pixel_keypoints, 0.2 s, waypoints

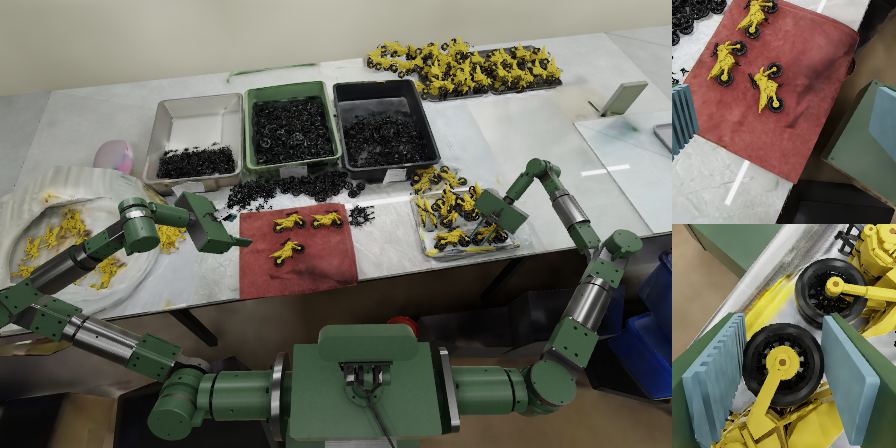R 485 46 1243, -42 77 48, -68 -61 40, 37. L -254 15 953, 49 16 86, 55 71 -44, 86. Camera 1136, -1 -53 -85

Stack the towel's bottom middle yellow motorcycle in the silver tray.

R664478500651530498633510503 L366499502413534500395487504
